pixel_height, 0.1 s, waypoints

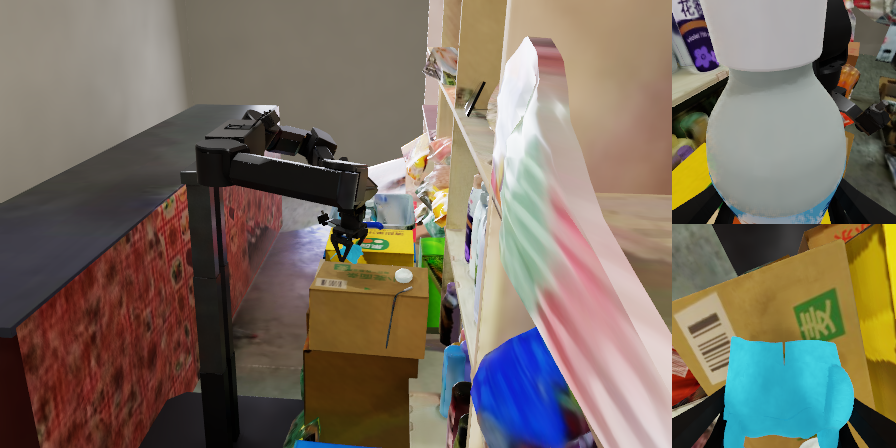R 34 706 1678, -8 100 3, 49 1 87, 66. L 39 595 1833, 30 29 -91, -94 -3 -33, 61. Camera 964, 0 34 94, 100 0 0

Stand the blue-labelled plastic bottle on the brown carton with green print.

R347253260501499501493 L348196387497500494488
